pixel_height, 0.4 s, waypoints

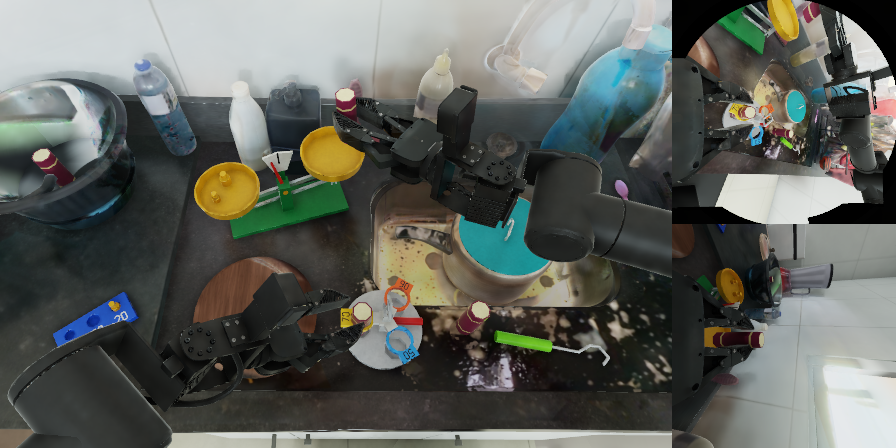R 19 458 465, -75 8 65, 65 -4 76, 30. L 17 582 181, 72 57 39, 46 1 -89, 41. Camera 691, 0 87 50, 100 0 0

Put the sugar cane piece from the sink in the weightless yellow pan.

R334134171502504510470 L348316109500500500501
